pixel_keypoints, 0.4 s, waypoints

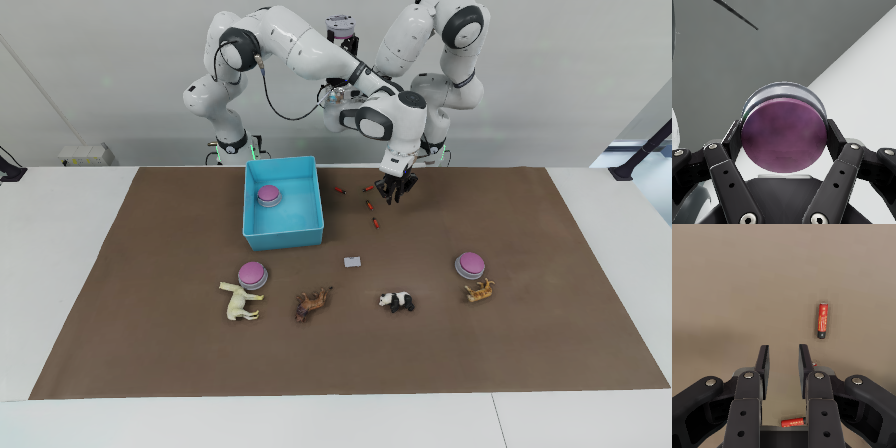R 183 -79 1024, 1 65 76, -95 23 -19, 26. L 14 -560 906, 5 -57 -82, 69 -57 45, 79. Camera 891, 2 -58 -81

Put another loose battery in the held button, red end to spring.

R563423502565463503550469501 L502269499511204489498213509
